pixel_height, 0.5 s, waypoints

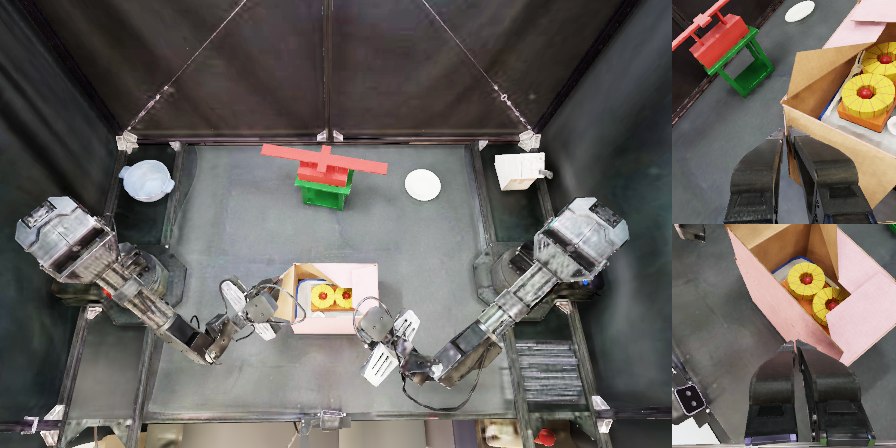R 59 875 161, -59 68 44, 60 -1 80, 0. L -120 896 274, 53 39 75, 64 40 -66, 2. Camera 1033, 1 91 42, 100 -1 0

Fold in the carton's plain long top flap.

R359306141494492493500 L277280137500500500498
